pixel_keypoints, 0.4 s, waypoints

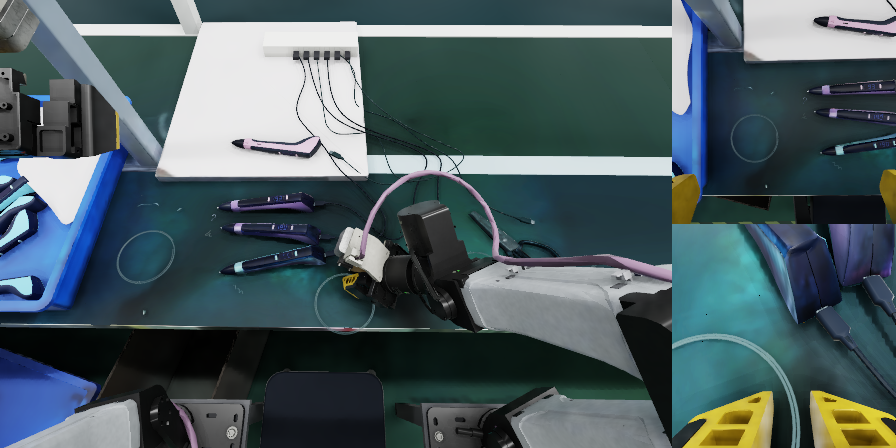R 28 87 572, -69 11 72, 33 -83 44, 19. L -279 -87 326, 1 -2 100, 100 -2 -1, 94. Camera 563, 0 -45 -89

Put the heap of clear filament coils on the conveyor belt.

R575578508517585521521570506
